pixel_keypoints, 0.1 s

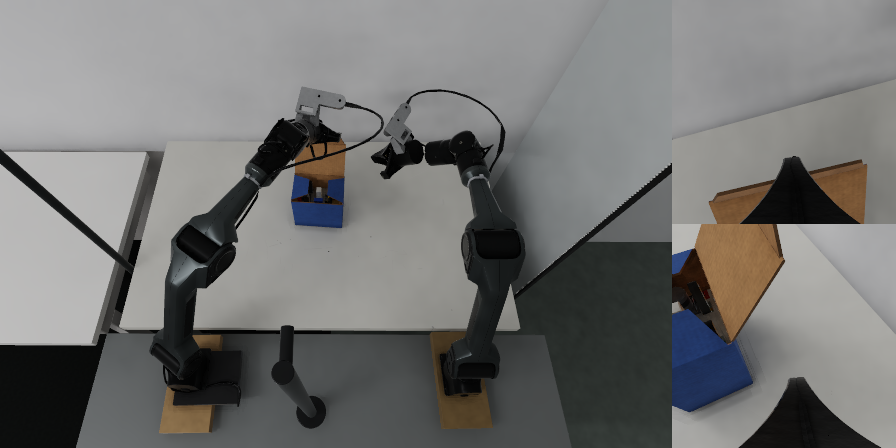R 106 -167 1034, -66 0 75, 48 -77 42, 0. L -46 -230 972, 21 -31 93, 96 25 -14, 0. Camera 1014, 0 -48 -88

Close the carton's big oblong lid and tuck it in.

R579393498539406498543398498 L470365525487358522479356522
